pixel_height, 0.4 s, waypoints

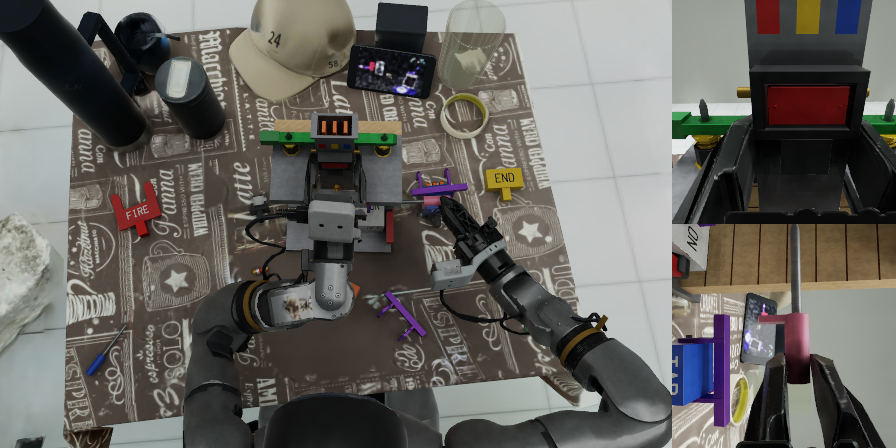R 148 739 238, -54 13 83, -2 -99 14, 14. L -12 591 256, 3 -14 99, 100 0 -3, 44. Camera 873, -2 96 27, 100 2 0

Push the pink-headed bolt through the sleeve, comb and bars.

R427192163538505505486 L337157275498501502456
